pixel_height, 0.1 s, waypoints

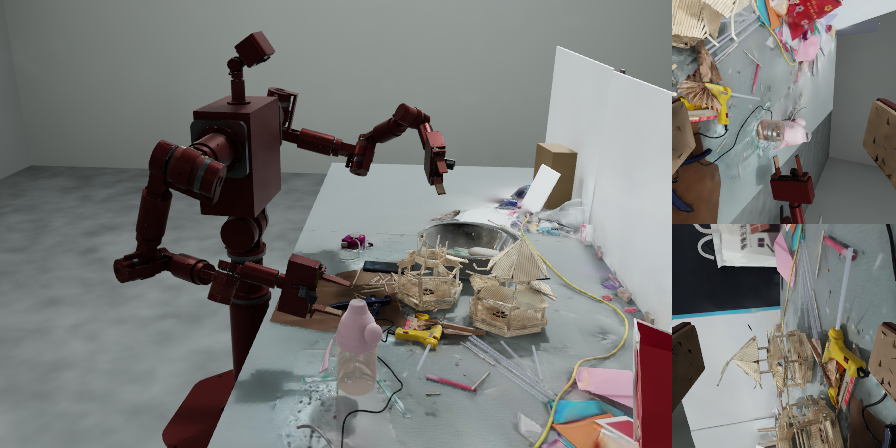R 10 694 1379, 96 23 -16, -23 97 3, 74. L 306 509 1761, 10 43 -90, -5 -90 -43, 74. Base. Head 1 55. Camera 868, 0 34 94, 100 0 0

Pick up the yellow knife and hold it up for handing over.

R340298174500500500500 L436176379488500511500 B500500500 E500499
